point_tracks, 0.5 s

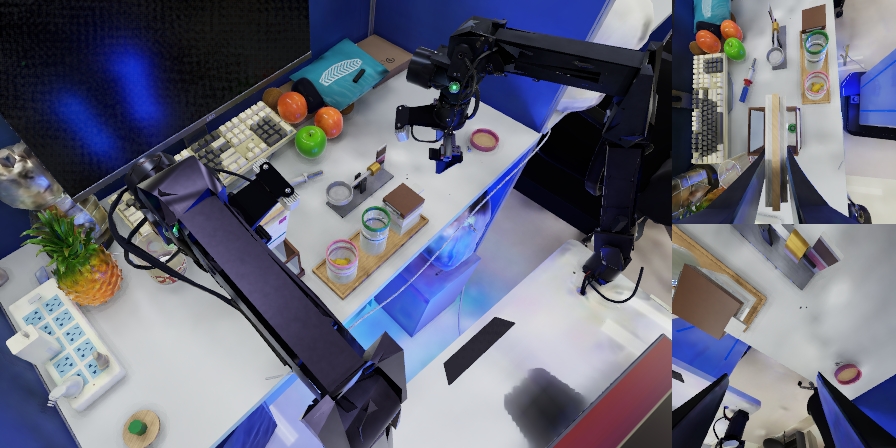R 211 -146 853, -1 56 83, 13 -82 55, 87. L -124 12 634, 21 6 98, 68 71 -19, 20. Camera 766, 0 -56 -83
0: (452.9, 107.2, 0.753)
1: (438.6, 172.9, 0.823)
2: (438.3, 135.0, 0.882)
10: (216.1, 228.1, 0.517)
11: (263.1, 241.0, 0.630)
12: (246.4, 222.4, 0.638)

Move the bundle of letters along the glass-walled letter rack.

0: (471.7, 95.8, 0.793)
1: (455.3, 159.4, 0.863)
2: (456.0, 124.3, 0.922)
10: (203.3, 213.8, 0.526)
11: (247.8, 224.3, 0.641)
12: (239.6, 215.2, 0.645)
